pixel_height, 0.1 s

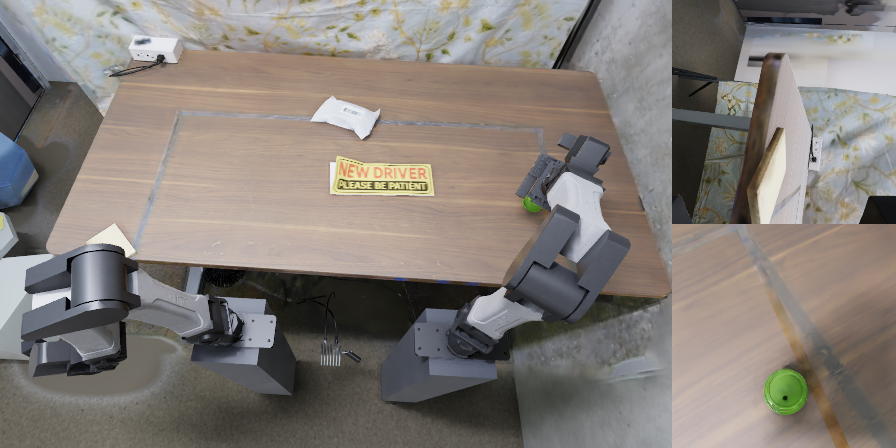R 481 769 463, 35 78 52, 83 0 -56, 66. L -496 808 284, -50 24 83, -14 -97 20, 36. Camera 850, 1 88 47, 100 -1 0

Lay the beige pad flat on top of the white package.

R538203081500500500501 L106285019500499499500
